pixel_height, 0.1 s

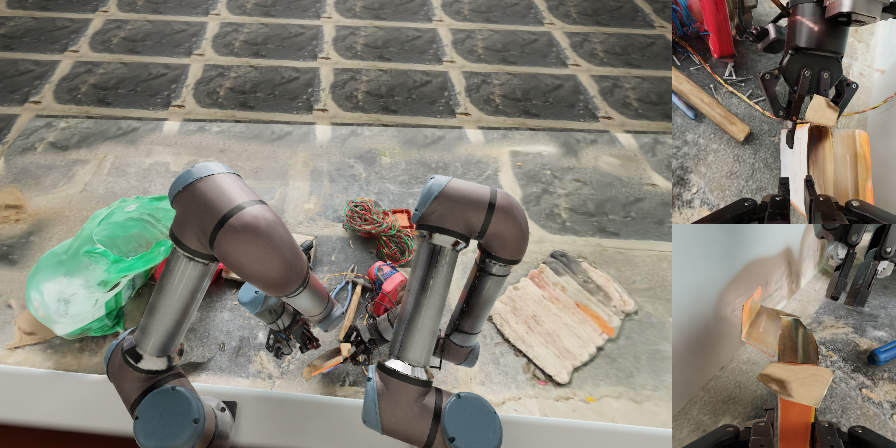R 42 1217 335, -71 64 -28, -36 0 93, 27. L -43 1137 351, 50 86 -14, 25 -29 -92, 14. Camera 1308, 1 82 57, 100 -2 0

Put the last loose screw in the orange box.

R342356091500500500473 L312341172501498502501
